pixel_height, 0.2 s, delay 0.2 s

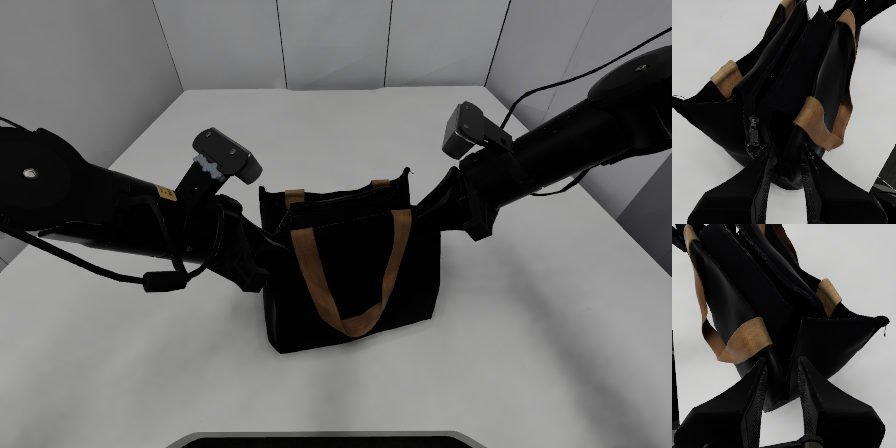R 112 263 299, -64 74 21, 32 2 95, 24. L -78 265 243, 53 73 43, 64 -1 -77, 22. Camera 437, -1 68 73, 100 1 0

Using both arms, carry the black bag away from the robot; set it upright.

R430182212501499499476 L271216208499501501478
